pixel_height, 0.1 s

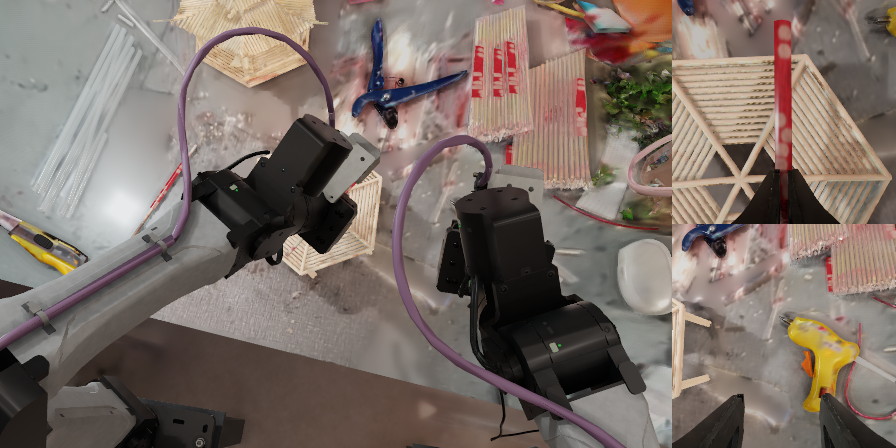R 160 621 188, 9 78 62, 99 0 -15, 36. L -4 701 259, 36 86 38, 74 -1 -67, 3. Camera 835, 0 95 31, 100 0 0

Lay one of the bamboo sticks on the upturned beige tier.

R482236215500500500501 L334209111497500502497
